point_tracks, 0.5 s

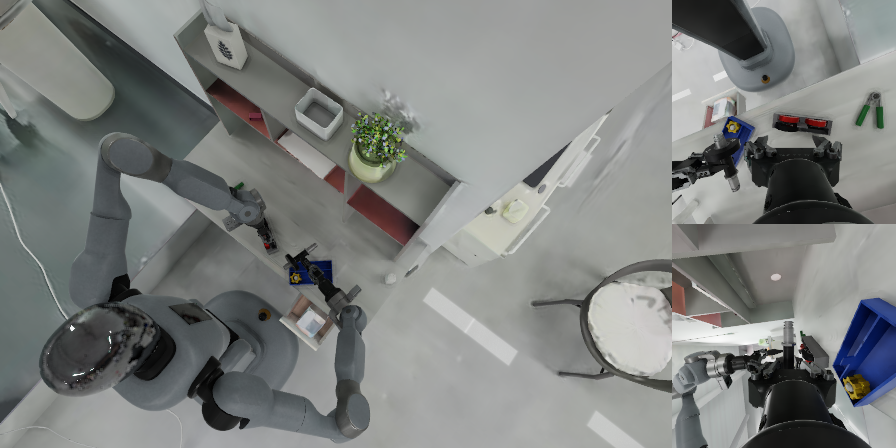R -128 121 1497, -65 -72 26, -6 38 92, 22. L -260 30 1511, 5 30 95, -50 -82 29, 90. Camera 1611, 0 -25 -97
0: (321.9, 282.0, 1.467)
1: (300.8, 255.3, 1.478)
2: (301.0, 258.9, 1.517)
10: (257.6, 222.2, 1.396)
11: (258.7, 219.9, 1.526)
12: (272.1, 244.6, 1.495)

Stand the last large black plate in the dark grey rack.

0: (321.9, 282.0, 1.467)
1: (300.9, 256.2, 1.488)
2: (300.9, 257.9, 1.506)
10: (280.4, 235.1, 1.331)
11: (277.6, 239.7, 1.459)
12: (296.0, 261.4, 1.415)
